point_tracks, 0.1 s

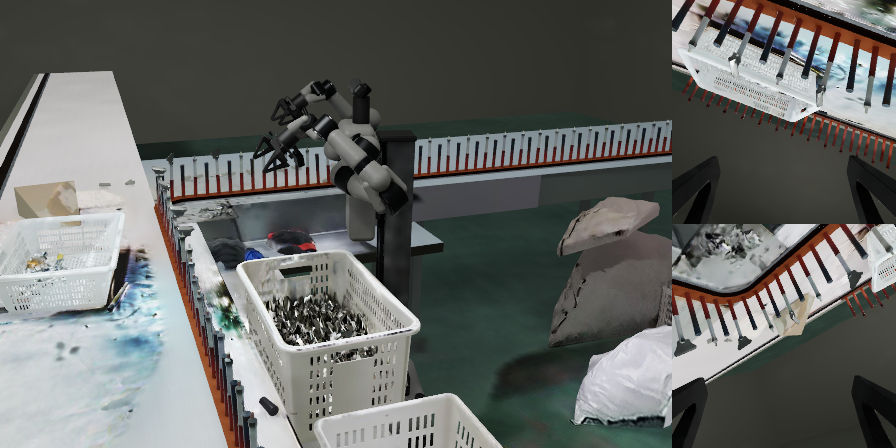R -222 -393 2462, -78 61 16, -23 -4 -97, 89. L -228 -187 1979, -74 66 8, 44 58 -69, 81. Base. Camera 1039, 0 -94 -34
0: (302.0, 100.5, 2.443)
1: (282.1, 123.3, 2.515)
2: (273.0, 117.6, 2.409)
10: (290.3, 136.2, 1.970)
11: (267.5, 171.4, 1.945)
12: (255.5, 154.4, 2.014)
base: (0.000, 0.000, 0.000)

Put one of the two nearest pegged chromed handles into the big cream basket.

10: (275.7, 145.1, 1.962)
11: (254.4, 180.5, 1.931)
12: (241.8, 166.4, 1.997)
